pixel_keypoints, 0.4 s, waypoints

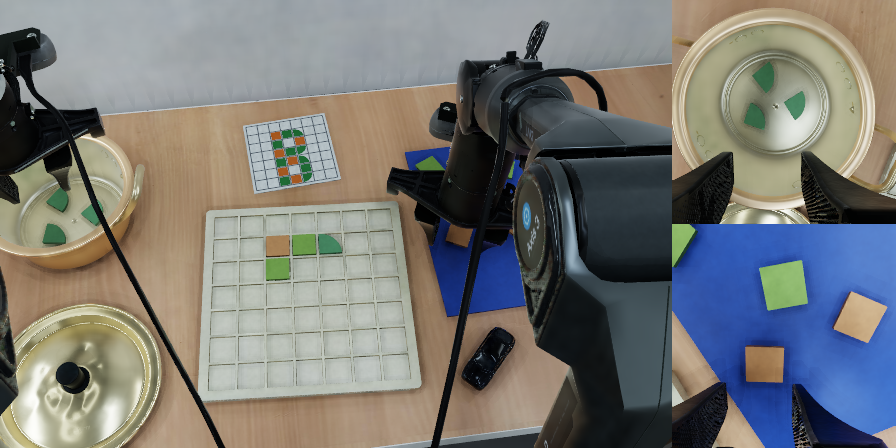R 132 15 725, 0 53 85, 94 30 -19, 44. L -294 -41 653, -4 43 90, 94 -29 18, 44. Camera 655, 0 -52 -86

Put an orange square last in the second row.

R643418521593500519653527519 L152333500234425499173451501
